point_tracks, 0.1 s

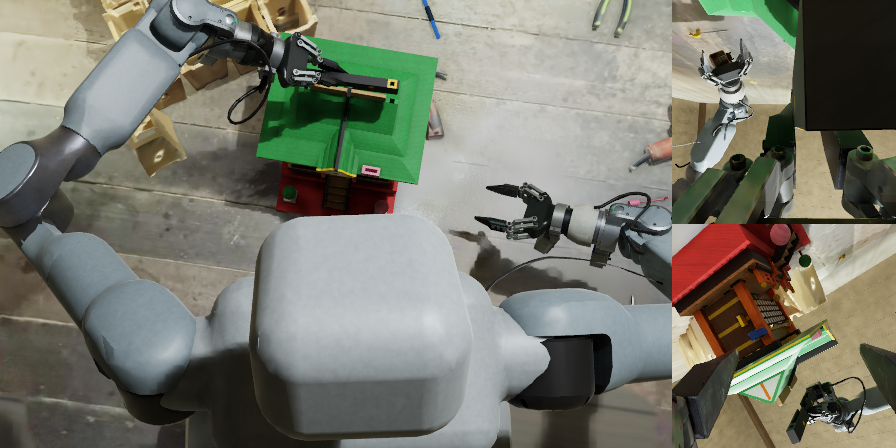R 279 -39 1355, -91 -22 34, -39 72 -57, 80. L 15 -249 1237, 86 22 46, 13 -97 21, 16. Camera 1544, 0 -17 -99
0: (548.7, 217.1, 1.314)
1: (491.0, 184.8, 1.383)
2: (476.7, 222.3, 1.326)
10: (282.0, 56.5, 1.182)
11: (345.9, 69.7, 1.241)
12: (343.1, 89.0, 1.233)

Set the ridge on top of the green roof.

0: (548.7, 217.1, 1.314)
1: (491.0, 185.0, 1.383)
2: (476.8, 222.3, 1.326)
10: (284.5, 62.1, 1.207)
11: (346.0, 79.4, 1.266)
12: (344.2, 90.0, 1.262)
